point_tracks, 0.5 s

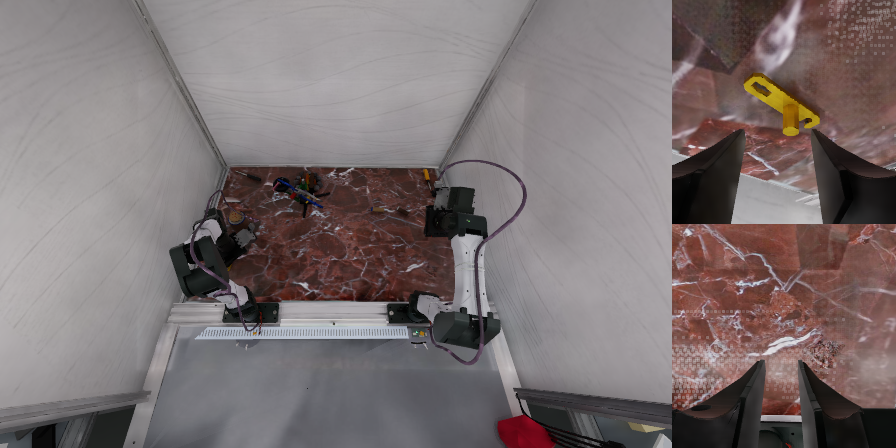R 328 21 848, -2 -8 100, 100 -2 2, 23. L -445 144 986, -4 50 87, 61 70 -38, 44. Camera 964, 1 -51 -86
0: (445.8, 233.9, 0.729)
1: (423.6, 230.1, 0.848)
2: (435.8, 229.8, 0.849)
10: (214.9, 247.3, 0.882)
11: (230.2, 265.5, 0.974)
12: (223.2, 253.6, 0.998)

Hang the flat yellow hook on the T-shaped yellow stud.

0: (445.8, 234.0, 0.729)
1: (423.5, 230.1, 0.848)
2: (435.8, 229.9, 0.849)
10: (216.6, 250.1, 0.893)
11: (231.8, 268.3, 0.983)
12: (224.9, 256.5, 1.009)
